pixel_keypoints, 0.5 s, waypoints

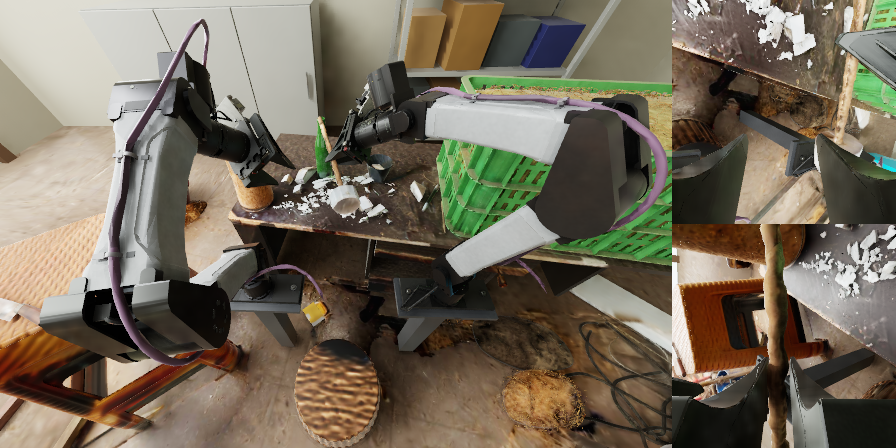R -10 -164 579, -70 2 72, 68 33 65, 15. L -119 -112 494, 46 -3 89, 75 -53 -40, 52. Camera 562, -2 -65 -76

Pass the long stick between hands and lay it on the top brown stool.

R529391514489408517494414499 L441422566495413524474451541
